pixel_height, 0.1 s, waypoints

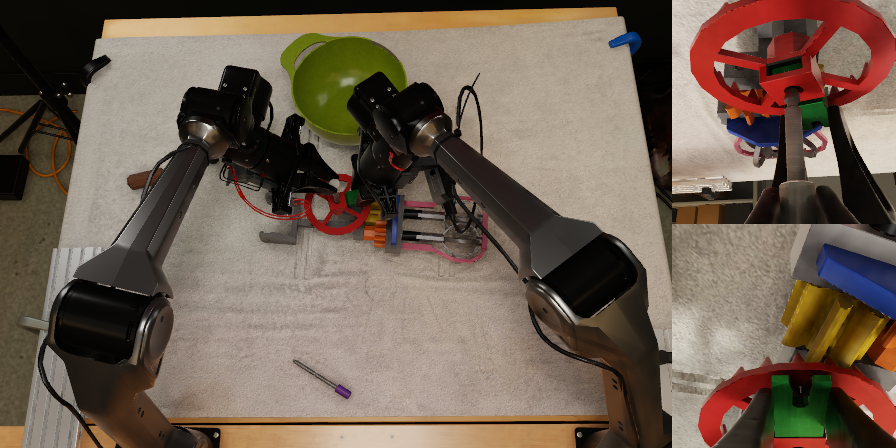R -21 893 404, -34 94 -7, 22 1 -98, 22. L -67 837 396, 70 71 -8, 11 0 99, 14. Camera 968, -6 93 37, 100 7 0

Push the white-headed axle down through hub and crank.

R361193074500500500478 L328183130499500500486
